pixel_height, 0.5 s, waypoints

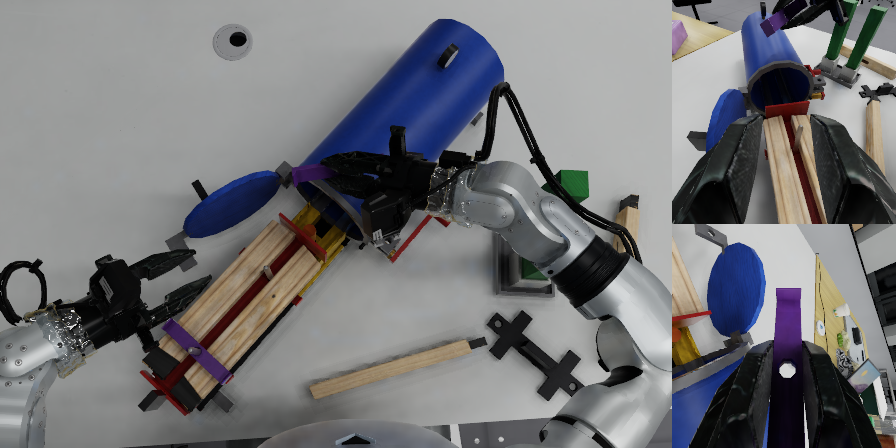R -4 618 202, -90 35 27, -13 -79 60, 16. L -145 615 96, 78 34 52, 58 -7 -81, 28. Camera 839, 0 97 23, 100 0 0

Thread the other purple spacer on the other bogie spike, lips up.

R325181215466530512485 L193269224500500500501
